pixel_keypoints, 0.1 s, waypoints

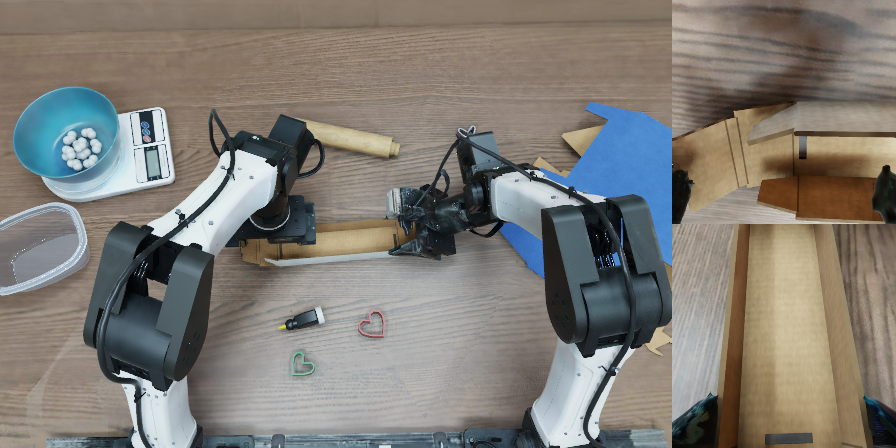R 95 17 923, -75 30 59, -7 -92 38, 57. L -102 25 905, -6 41 91, 100 -3 8, 81. Camera 900, -1 -36 -93

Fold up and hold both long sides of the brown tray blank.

R620483514560548515555487513 L403468477446513479385518485
